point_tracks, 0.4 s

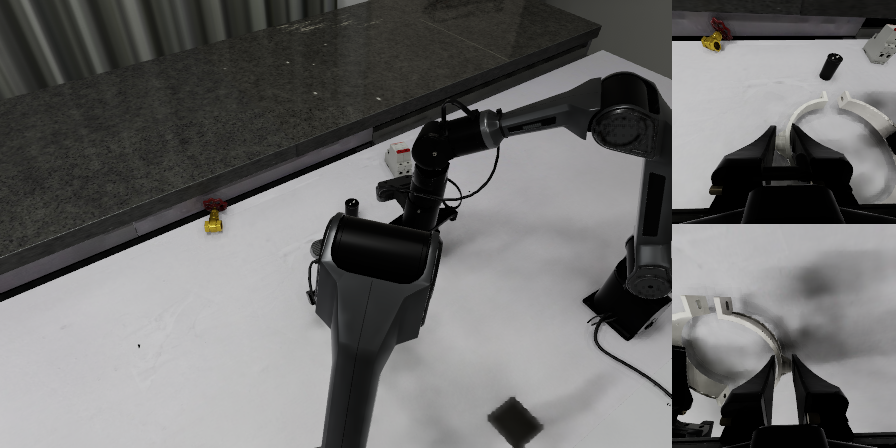R 142 50 910, -4 73 68, 91 -26 34, 17. L 4 89 871, -30 -7 95, 91 -33 26, 19. Camera 711, 0 -71 -71
0: (422.9, 202.0, 0.828)
1: (403.7, 253.7, 0.904)
2: (420.5, 248.2, 0.916)
10: (361.7, 286.8, 0.756)
11: (348.4, 270.0, 0.876)
12: (328.4, 277.8, 0.866)

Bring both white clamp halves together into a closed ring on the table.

0: (422.8, 201.9, 0.828)
1: (407.5, 252.3, 0.907)
2: (416.7, 249.4, 0.913)
10: (362.1, 286.2, 0.756)
11: (344.1, 270.9, 0.873)
12: (333.9, 274.8, 0.868)
